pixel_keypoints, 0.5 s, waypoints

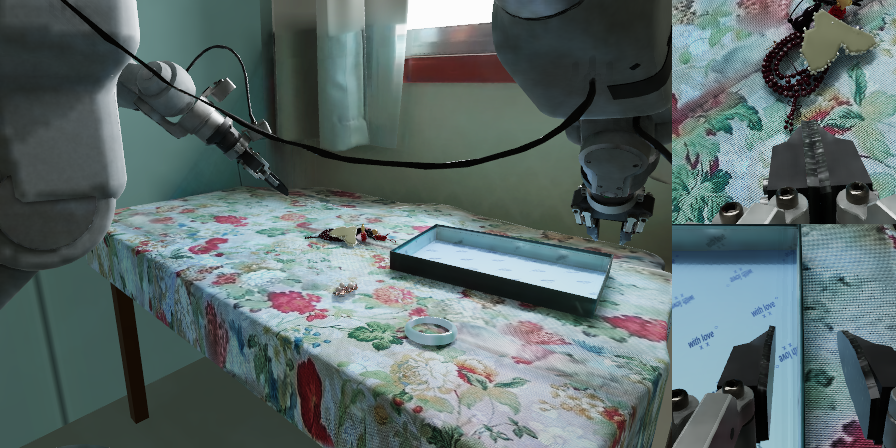R 407 21 685, 43 47 77, 82 16 -55, 32. L -107 -67 960, 65 62 44, 34 27 -90, 0. Camera 327, 0 -96 -29

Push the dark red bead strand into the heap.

R774459500750517502793527498 L433426551467486555464483553
